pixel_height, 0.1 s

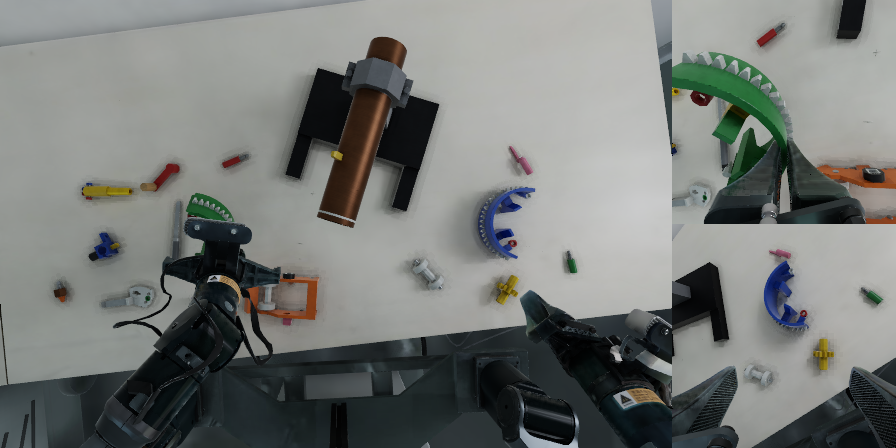R 310 498 -121, -4 87 50, 82 31 -48, 100. L -183 569 -31, -18 91 37, 97 23 -11, 6. Camera 696, -1 100 2, 100 1 0

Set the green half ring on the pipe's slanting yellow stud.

R555316198 L229246138505503499494
